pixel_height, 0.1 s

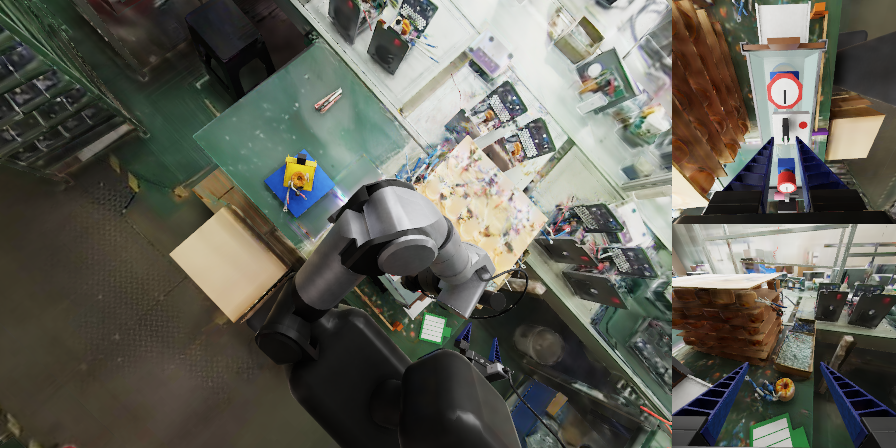R 629 836 -276, 50 27 83, 85 2 -52, 103. L 337 775 -55, 1 100 0, -78 1 -63, 33. Camera 1058, 15 98 10, 99 -16 0

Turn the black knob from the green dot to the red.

L405268275500500500499
